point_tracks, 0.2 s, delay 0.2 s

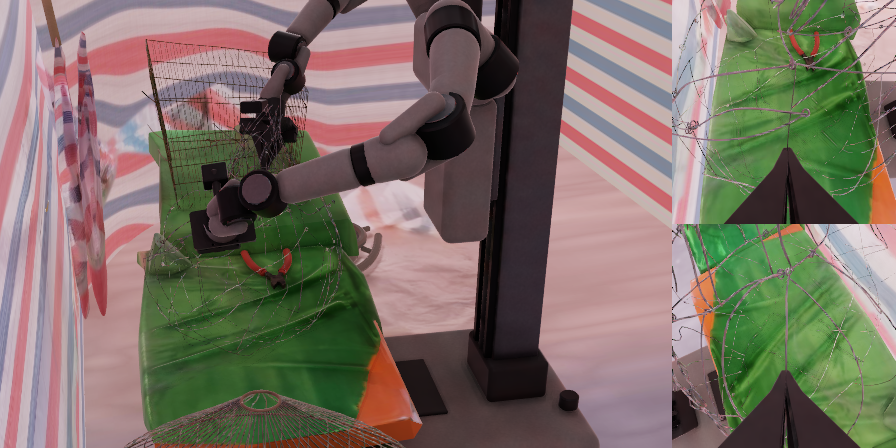R -137 -109 1984, -9 96 -26, -96 -1 27, 0. L -188 27 1771, -3 27 96, 98 -16 8, 0. Base. Camera 1066, 0 -90 -44
0: (270.9, 109.1, 2.015)
1: (269.3, 167.4, 1.981)
2: (259.5, 167.4, 1.986)
10: (221.3, 221.0, 1.655)
11: (232.3, 239.1, 1.772)
12: (220.7, 240.9, 1.770)
base: (0.000, 0.000, 0.000)

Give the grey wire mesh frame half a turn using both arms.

0: (260.6, 108.4, 2.017)
1: (264.6, 166.3, 1.983)
2: (254.5, 166.9, 1.986)
10: (240.3, 222.1, 1.653)
11: (243.4, 239.2, 1.770)
12: (232.0, 241.8, 1.766)
